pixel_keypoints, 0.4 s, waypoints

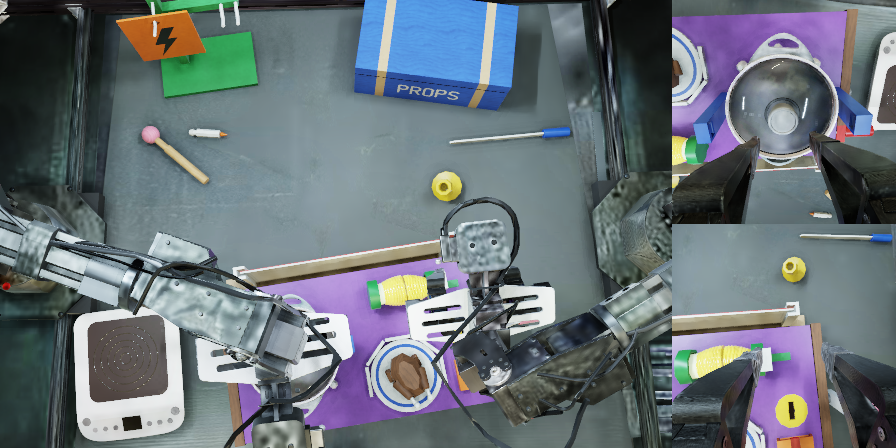R 153 58 732, 1 -42 91, 99 -13 -7, 45. L -55 145 701, 3 33 95, -99 15 -2, 39. Camera 949, -1 -21 -98

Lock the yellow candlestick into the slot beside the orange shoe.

R597468687581458675631453661 L439665500424695500479683500
